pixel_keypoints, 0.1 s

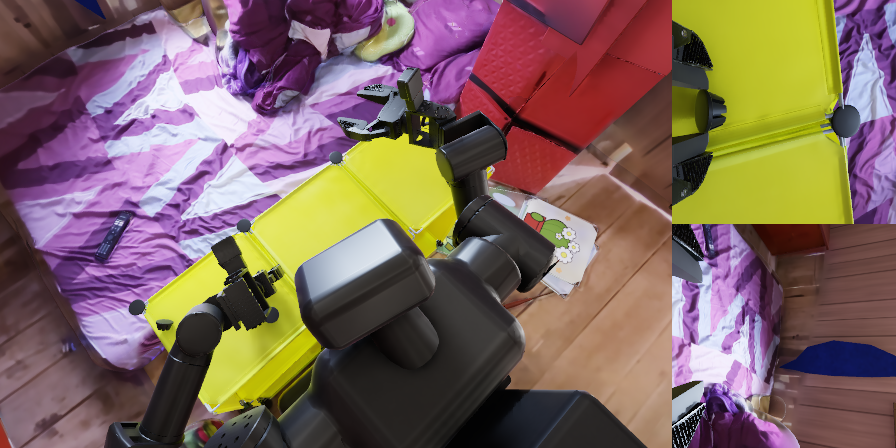R 22 -285 930, -82 -35 46, 52 -78 35, 82. L -183 137 970, -6 -4 100, 87 -49 3, 40. Camera 963, 0 -39 -92

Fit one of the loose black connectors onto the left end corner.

L417597475433574478417587479
